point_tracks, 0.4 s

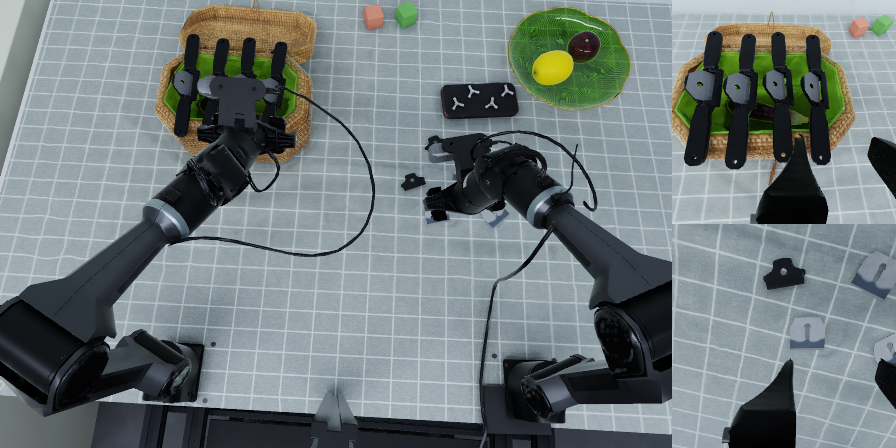R 211 -31 849, -4 18 98, 98 -17 7, 71. L -126 -163 776, 8 -46 89, 100 8 -5, 56. Camera 878, 0 -30 -95
0: (478.7, 188.7, 0.731)
1: (431.1, 210.4, 0.845)
2: (480.8, 201.8, 0.852)
10: (238.5, 146.1, 0.670)
11: (281.3, 124.4, 0.774)
12: (234.5, 120.9, 0.778)

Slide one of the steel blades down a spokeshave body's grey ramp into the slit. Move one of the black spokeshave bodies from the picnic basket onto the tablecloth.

0: (463.7, 185.9, 0.754)
1: (421.3, 212.5, 0.867)
2: (469.8, 203.6, 0.873)
10: (242.5, 144.2, 0.672)
11: (283.8, 123.7, 0.777)
12: (238.0, 119.6, 0.780)
